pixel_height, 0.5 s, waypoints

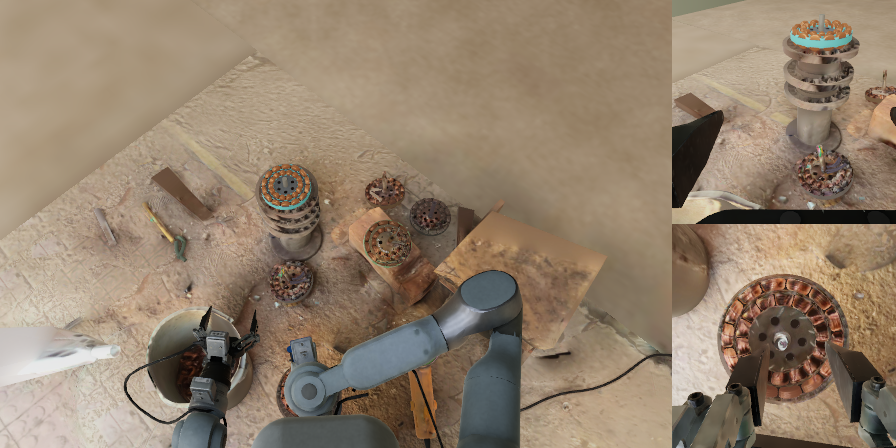R -75 1246 231, -6 97 23, 98 1 21, 39. L -250 1167 377, 9 24 97, 100 0 -9, 101. Camera 1558, -1 89 45, 100 1 0

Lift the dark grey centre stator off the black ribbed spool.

R305379302497500499499
